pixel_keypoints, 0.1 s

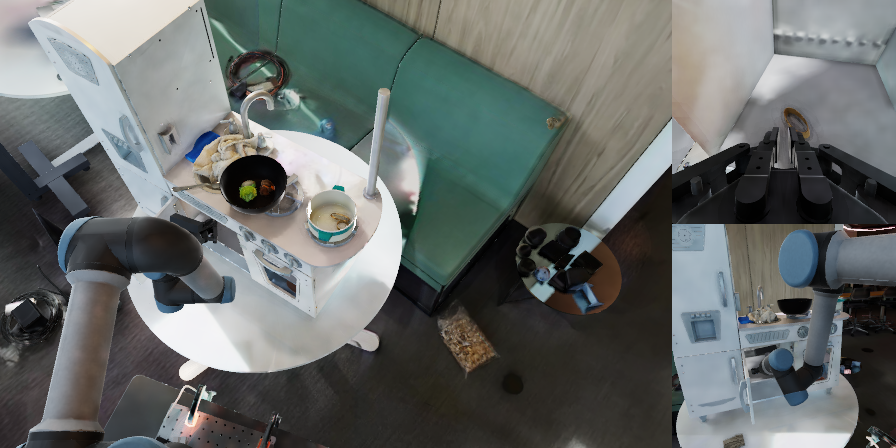R -394 1 1536, 30 -38 88, 93 31 -19, 11. Camera 1535, 0 -52 -85

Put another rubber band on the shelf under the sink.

R352524492369498493380504492
